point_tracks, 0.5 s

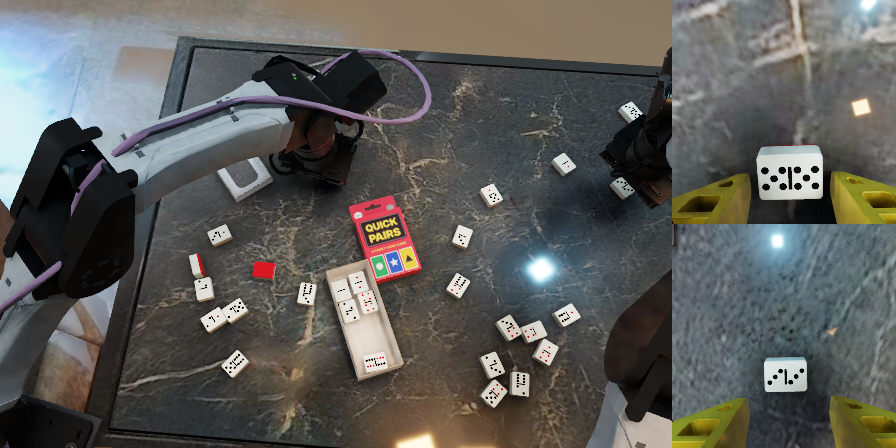R 417 -66 752, 30 18 94, 55 77 -32, 41. L -22 -90 806, 6 12 99, 96 27 -9, 40. Camera 729, 0 -37 -93
0: (658.1, 150.1, 0.640)
1: (620.2, 160.4, 0.762)
2: (652.3, 193.2, 0.742)
10: (313.7, 142.1, 0.687)
11: (340.9, 168.8, 0.804)
12: (302.3, 158.4, 0.809)

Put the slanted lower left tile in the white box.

0: (658.1, 150.2, 0.640)
1: (620.1, 160.6, 0.762)
2: (652.2, 193.3, 0.743)
10: (313.3, 141.9, 0.685)
11: (336.3, 166.6, 0.802)
12: (307.9, 159.1, 0.807)
